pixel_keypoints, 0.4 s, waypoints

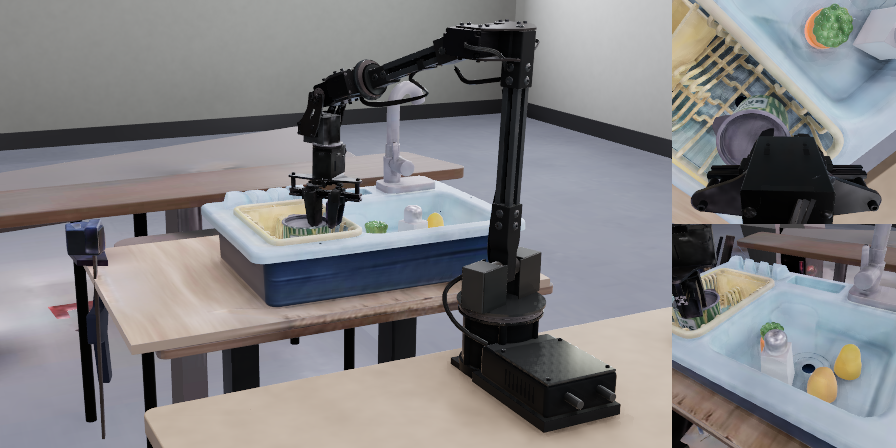R -16 -10 1283, 0 96 27, 93 10 -36, 16. Camera 450, 0 -96 -28

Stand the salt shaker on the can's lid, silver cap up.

R504330501489463502520467500
